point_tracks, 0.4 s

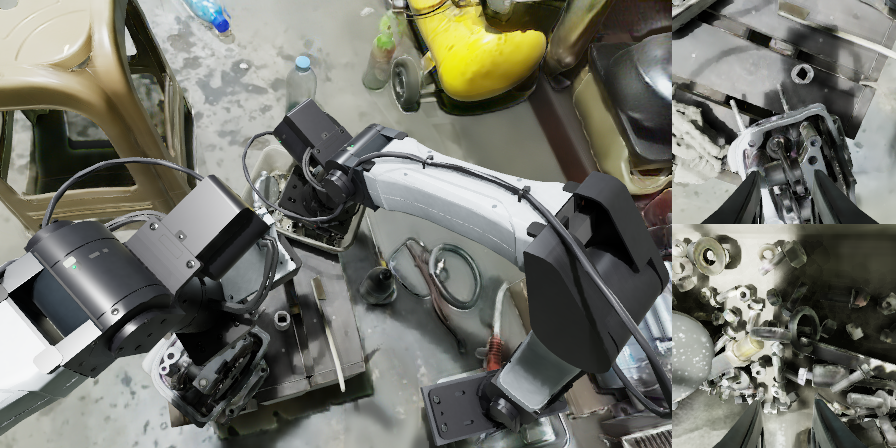R -52 -12 723, -37 24 90, 87 42 25, 26. L -120 91 523, 11 22 97, 60 76 -24, 26. Camera 716, 11 -36 -93
0: (329.7, 192.7, 0.615)
1: (288.3, 209.6, 0.718)
2: (315.0, 222.3, 0.729)
10: (181.0, 298.8, 0.407)
11: (239.3, 322.8, 0.517)
12: (216.6, 289.4, 0.528)

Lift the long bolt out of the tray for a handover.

0: (324.2, 191.4, 0.620)
1: (289.0, 211.2, 0.725)
2: (305.8, 219.0, 0.732)
10: (181.0, 298.9, 0.407)
11: (239.4, 323.0, 0.517)
12: (216.4, 289.4, 0.528)
